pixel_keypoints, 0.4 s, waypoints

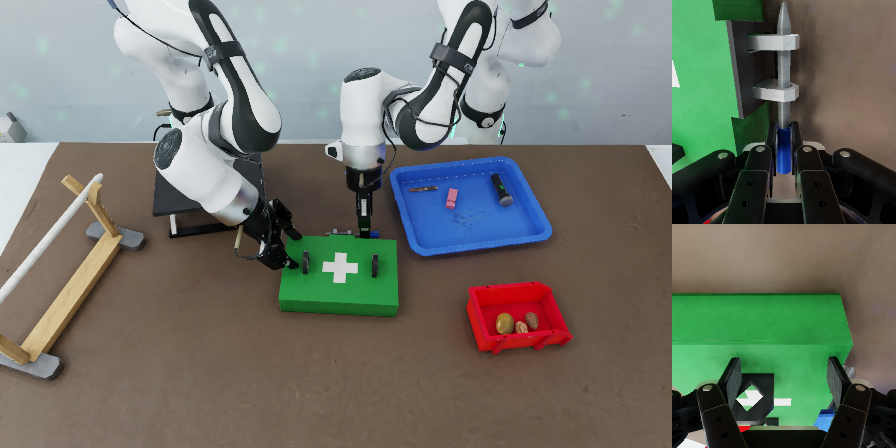R -85 57 935, 53 53 66, 6 -80 60, 69. L 65 18 998, 5 86 51, 7 -51 86, 13. Camera 847, 1 -60 -80

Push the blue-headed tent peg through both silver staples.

R427511521461582519464526521 L523441502523508498524516509
